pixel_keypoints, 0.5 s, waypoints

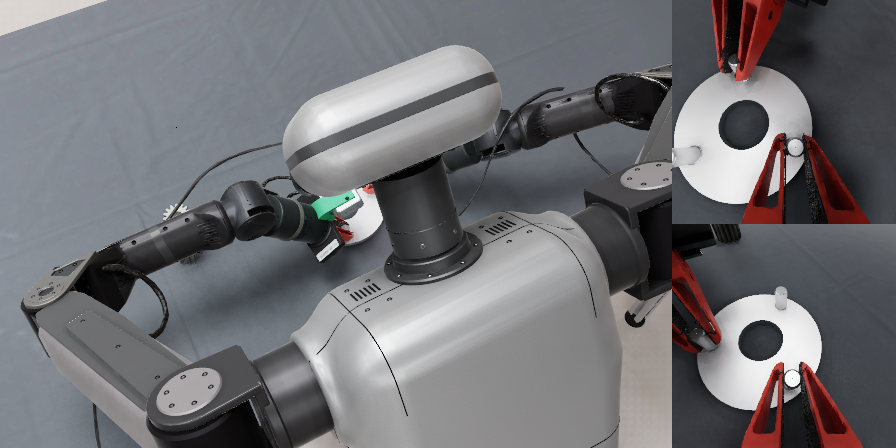R 60 -65 1359, -77 26 58, 6 -88 47, 14. L 11 12 1322, 58 12 81, 44 79 -43, 14. Camera 1188, 0 -48 -88

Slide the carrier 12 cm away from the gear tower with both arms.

R605406501542462497544416506 L468493500522529496505485505
